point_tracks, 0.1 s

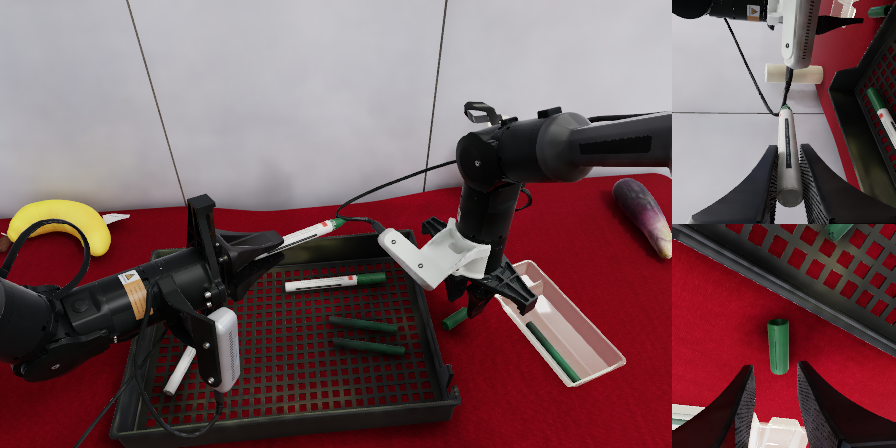R 165 97 657, 3 74 68, -57 -54 62, 26. L -70 26 555, 79 -31 53, -4 83 55, 13. Camera 570, -3 -73 -69
0: (480.7, 231.9, 0.575)
1: (479.0, 312.2, 0.642)
2: (452.7, 289.2, 0.671)
10: (162.1, 290.3, 0.492)
11: (271.0, 260.8, 0.564)
12: (270.2, 236.1, 0.546)

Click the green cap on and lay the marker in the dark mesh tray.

0: (479.4, 235.4, 0.580)
1: (479.5, 315.5, 0.646)
2: (452.8, 292.7, 0.675)
10: (162.0, 290.2, 0.492)
11: (270.8, 255.9, 0.560)
12: (270.3, 240.9, 0.549)
